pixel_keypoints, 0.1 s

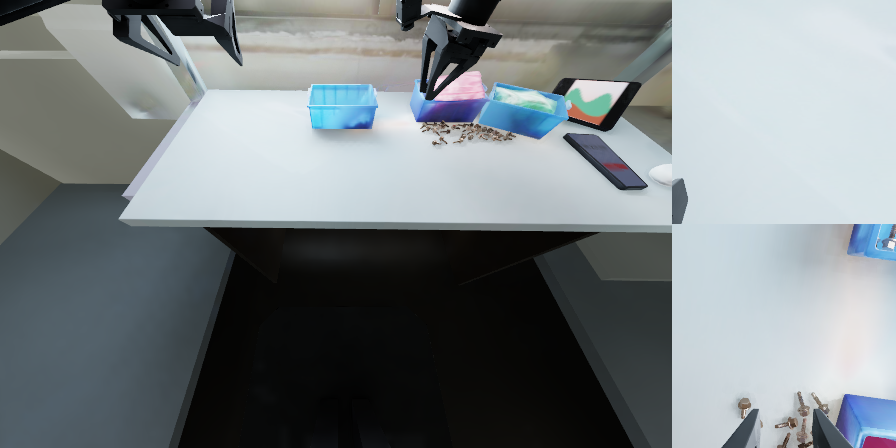R 169 -245 341, -15 50 85, -17 -86 48, 24. L -205 -265 296, 0 3 100, 100 0 0, 99. Base. Camera 273, 0 -50 -87

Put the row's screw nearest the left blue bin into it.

R660169528609326515597304522 L283107500408250500333250500 B500500500
